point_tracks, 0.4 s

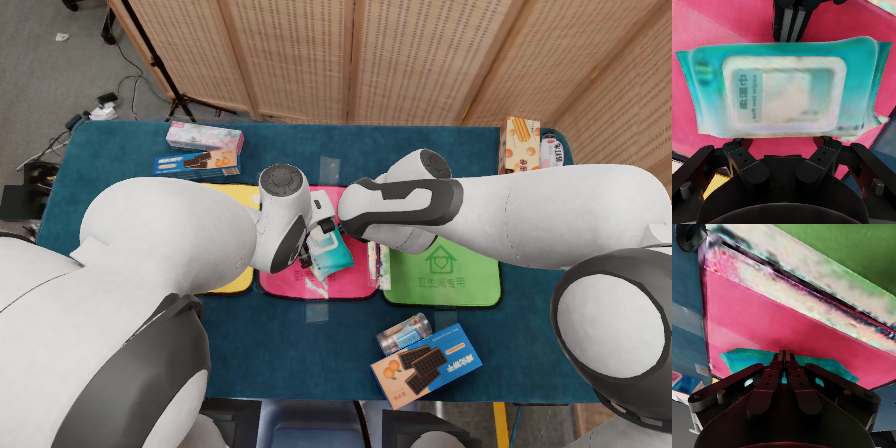R 19 8 888, -46 33 82, 38 91 -16, 1. L -94 52 889, -2 38 93, 39 85 -34, 85. Camera 860, 0 -36 -93
0: (370.3, 209.1, 0.789)
1: (342.2, 223.2, 0.889)
2: (345.5, 231.1, 0.886)
10: (293.4, 226.9, 0.778)
11: (305.6, 264.1, 0.871)
12: (290.4, 226.7, 0.907)

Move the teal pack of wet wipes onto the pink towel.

0: (373.2, 206.1, 0.790)
1: (344.4, 221.4, 0.889)
2: (347.6, 228.8, 0.885)
10: (290.0, 228.7, 0.775)
11: (303.4, 265.0, 0.869)
12: (288.2, 227.4, 0.904)
